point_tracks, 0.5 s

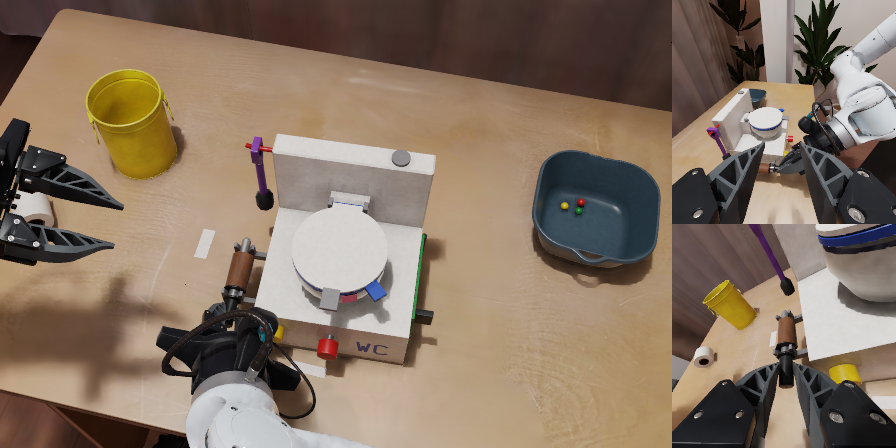R -121 103 795, -15 -43 89, 87 37 33, 15. L -208 0 630, 91 26 34, -6 86 -51, 40. Camera 809, 0 -51 -86
0: (229.7, 384.3, 0.688)
1: (213.3, 311.4, 0.789)
2: (241.9, 321.6, 0.800)
10: (-47.2, 187.1, 0.590)
11: (92.7, 254.1, 0.615)
12: (107.7, 196.1, 0.645)

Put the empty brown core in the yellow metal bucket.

0: (238.2, 368.5, 0.631)
1: (217.9, 294.9, 0.732)
2: (236.2, 299.6, 0.740)
10: (-47.2, 187.3, 0.590)
11: (92.6, 254.6, 0.615)
12: (107.8, 196.0, 0.646)
